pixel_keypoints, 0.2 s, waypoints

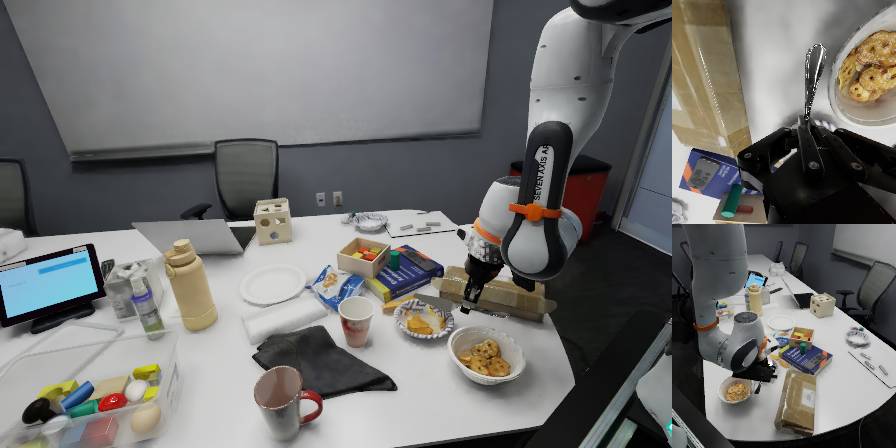R 323 208 812, -7 85 52, -49 43 -76, 7. Camera 630, -7 -90 -42

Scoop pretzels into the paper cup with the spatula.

R619551495607605493604611502
